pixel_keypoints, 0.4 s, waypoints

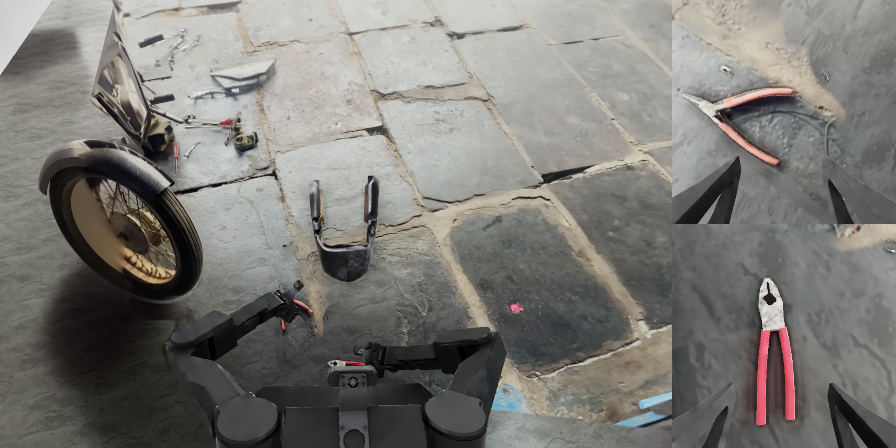R 98 495 1446, -54 33 77, 25 -82 52, 67. L -161 303 1464, 28 25 93, 73 58 -37, 59. Camera 1559, 2 -55 -83

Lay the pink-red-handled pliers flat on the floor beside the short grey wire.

R544702507522727503527687508 L442622498464637497447613500
